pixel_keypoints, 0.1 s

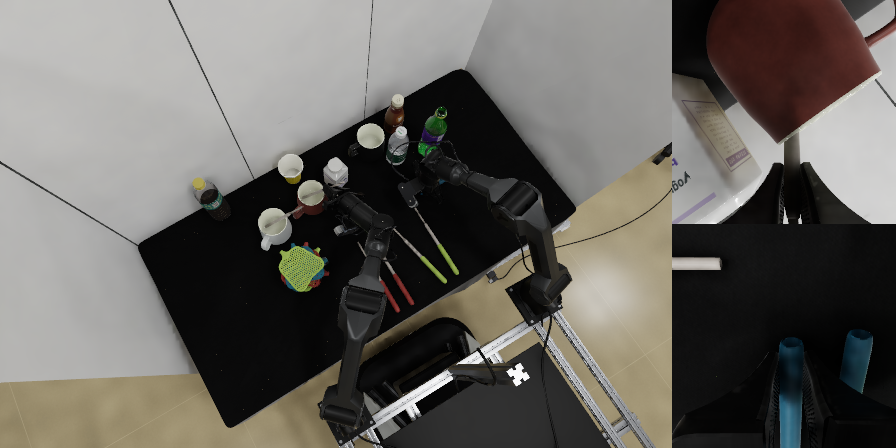R 273 -105 1436, 8 24 97, -50 -83 25, 13. L -22 -100 1338, -64 -53 55, -73 21 -65, 8. Camera 1362, -1 -29 -96

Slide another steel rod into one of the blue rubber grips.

R593426490591451492587443490 L530477476499445479503444475
